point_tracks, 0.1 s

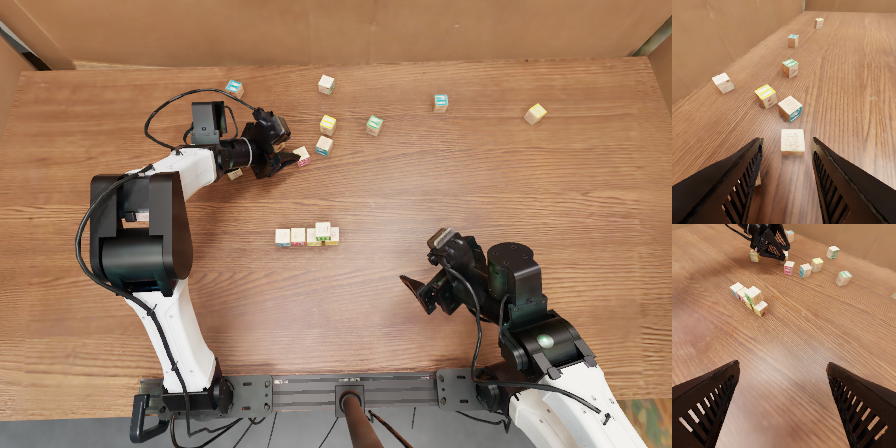R 159 69 682, -52 -32 79, 73 -64 22, 93. L -100 -165 827, 77 -21 61, 45 85 -27, 46. Camera 790, 0 -32 -95
0: (479.6, 293.3, 0.587)
1: (402.8, 283.8, 0.669)
2: (445.7, 241.5, 0.695)
10: (239.2, 153.7, 0.754)
11: (296.3, 160.5, 0.818)
12: (283.7, 136.2, 0.836)

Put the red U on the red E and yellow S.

0: (479.6, 293.2, 0.587)
1: (402.5, 284.0, 0.669)
2: (445.8, 241.4, 0.695)
10: (241.5, 155.8, 0.759)
11: (298.4, 163.1, 0.822)
12: (286.3, 139.1, 0.840)
